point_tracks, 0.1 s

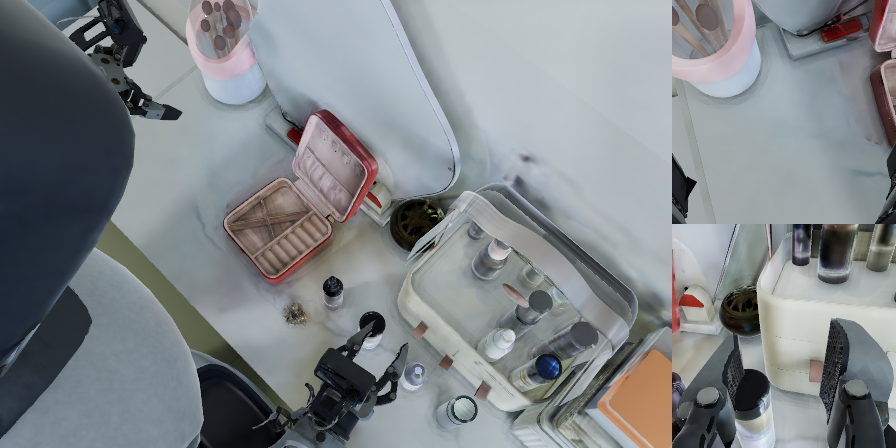R 72 156 854, 57 -76 31, 82 53 -20, 48. L -261 -216 938, 71 -16 69, 50 81 -32, 121. Camera 1021, 0 -36 -93
0: (338.8, 411.9, 0.817)
1: (367.8, 323.3, 0.861)
2: (409.0, 351.2, 0.847)
10: (85.1, 81.7, 0.856)
11: (182.8, 116.1, 0.915)
12: (144.9, 47.9, 0.960)

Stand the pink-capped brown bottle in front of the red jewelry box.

0: (371.1, 396.9, 0.809)
1: (406.2, 310.9, 0.850)
2: (446.5, 342.8, 0.835)
